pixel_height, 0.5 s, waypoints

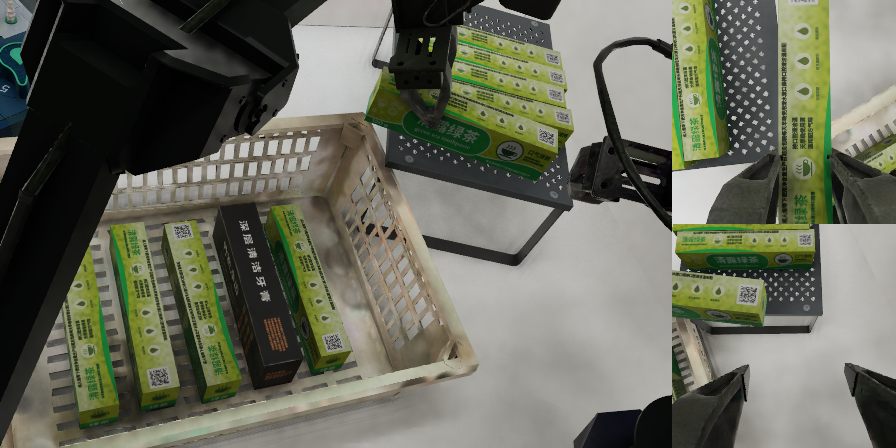R 375 446 416, 5 79 61, 100 0 -8, 69. L 224 481 519, 42 90 -10, -19 -2 -98, 26. Camera 713, 21 78 58, 97 -26 0

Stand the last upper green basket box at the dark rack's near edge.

R615191267500500500500 L472121199501485499474
